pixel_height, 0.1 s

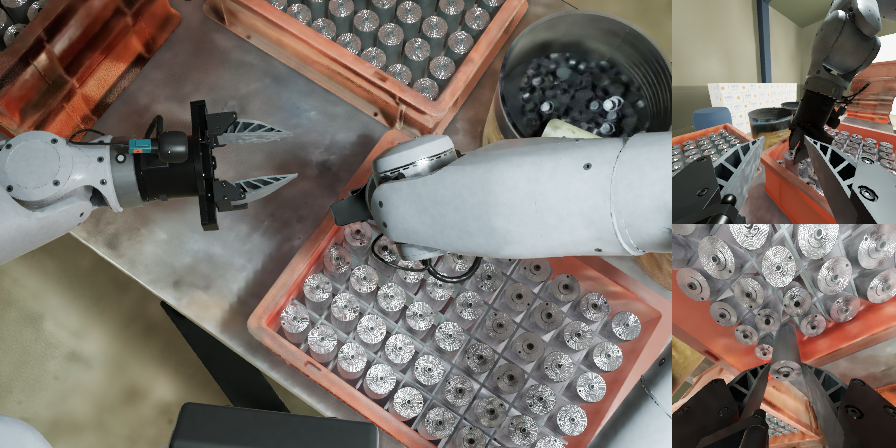R 54 853 301, -12 93 35, -94 1 -34, 33. L -55 756 306, 99 6 15, 15 0 -99, 47. Camera 999, 0 96 29, 100 0 0

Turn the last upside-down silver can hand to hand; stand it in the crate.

R380195135500500500486 L285158243500500500501
